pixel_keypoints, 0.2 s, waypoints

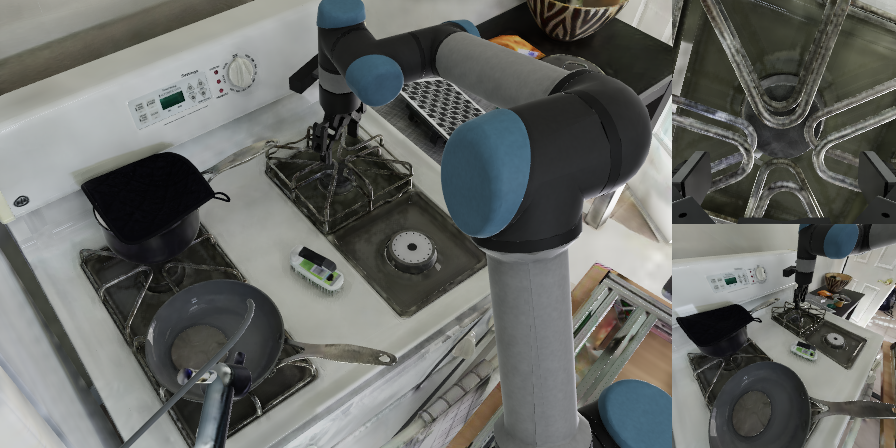R 7 -148 1224, 0 65 76, 56 -63 54, 85. Camera 921, 1 -65 -76

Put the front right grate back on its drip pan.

R504323512487422510519372512
